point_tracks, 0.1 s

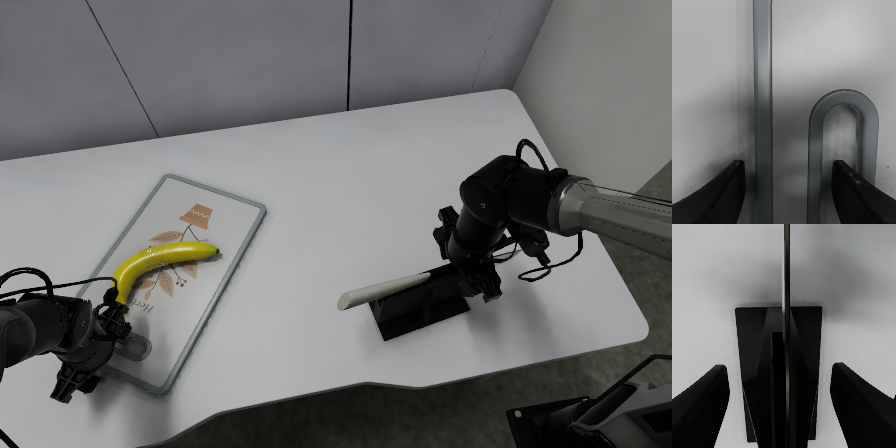R 191 73 655, 8 49 87, 33 81 -48, 59. L -362 211 671, -16 45 88, 35 -81 47, 53. Camera 700, 0 -50 -87
0: (475.9, 235.3, 0.550)
1: (448.2, 249.8, 0.674)
2: (472.2, 294.3, 0.636)
10: (78.7, 342.5, 0.566)
11: (120.4, 336.1, 0.689)
12: (92.3, 380.4, 0.654)

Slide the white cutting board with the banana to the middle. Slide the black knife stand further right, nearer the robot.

0: (476.0, 235.4, 0.550)
1: (448.1, 249.6, 0.674)
2: (472.5, 294.6, 0.635)
10: (79.7, 343.4, 0.566)
11: (121.5, 337.8, 0.689)
12: (93.4, 381.7, 0.654)
